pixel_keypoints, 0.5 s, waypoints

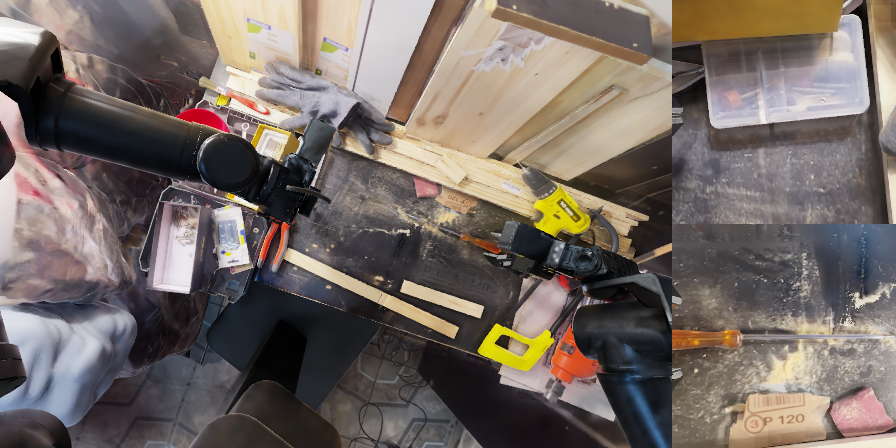R 341 47 656, -28 -9 96, 37 -93 1, 40. L -75 -50 662, -1 1 100, 90 43 1, 0. Camera 718, 1 -1 -100

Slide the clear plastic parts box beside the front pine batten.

R713550494655555495666512495 L459456500470468500461462500
